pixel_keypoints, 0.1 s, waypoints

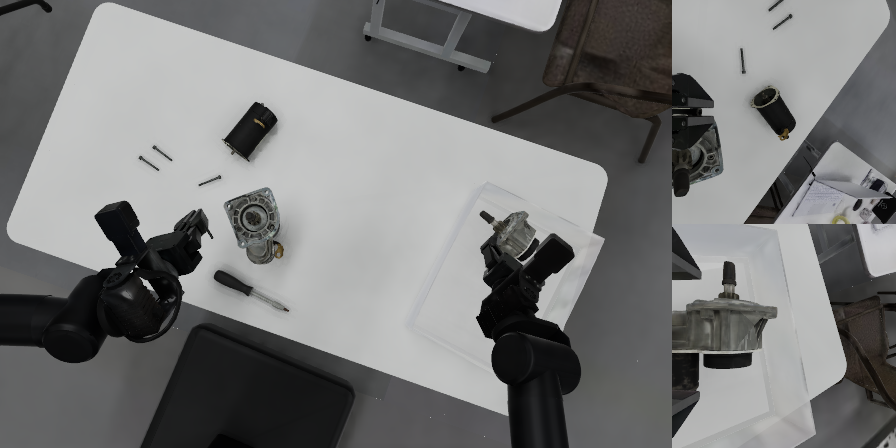R 343 64 1042, 34 -36 87, 78 63 -4, 88. L -241 -7 934, 23 -58 78, 90 -17 -39, 8. Camera 1156, 0 -10 -99

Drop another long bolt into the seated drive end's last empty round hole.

R673592500653522500700577499 L365612493399533488388531481
